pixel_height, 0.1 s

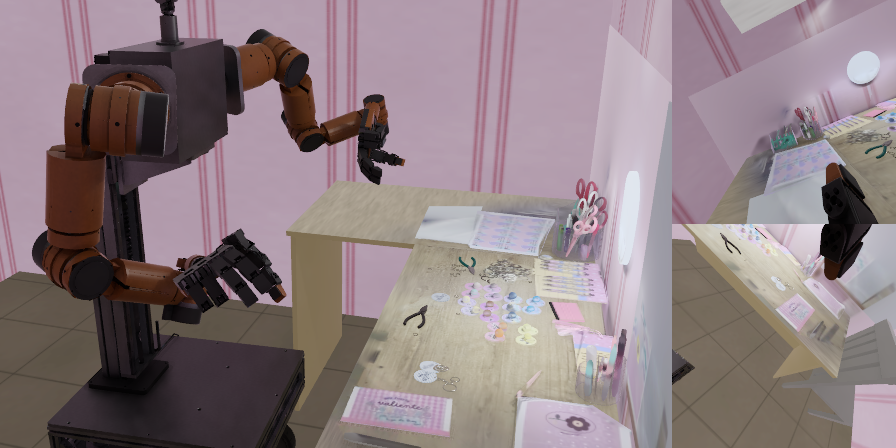R -135 607 1219, 74 65 -15, 19 0 98, 150, tips -94 -46 167, -184 -207 116, -160 -231 111, -37 -90 43, -19 -109 34. L 201 591 2227, 93 33 -18, -8 -30 -95, 151, tips -94 46 167, -183 208 115, -159 232 111, -37 91 42, -18 109 35. Base. Camera 856, 0 34 94, 100 0 0

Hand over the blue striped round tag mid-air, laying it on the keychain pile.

Rt500500500 L398160265 B509495502
